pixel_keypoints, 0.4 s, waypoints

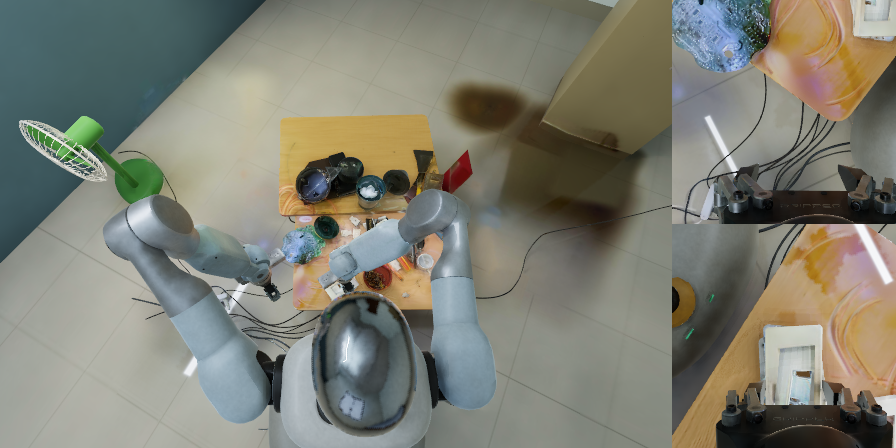R 24 233 1344, 0 40 92, -55 -77 33, 59. L -227 224 1238, 0 40 92, 59 74 -33, 82. Camera 1358, 0 -40 -92

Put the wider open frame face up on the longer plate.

R507580500513608499500577502 L428583500444616499426577501
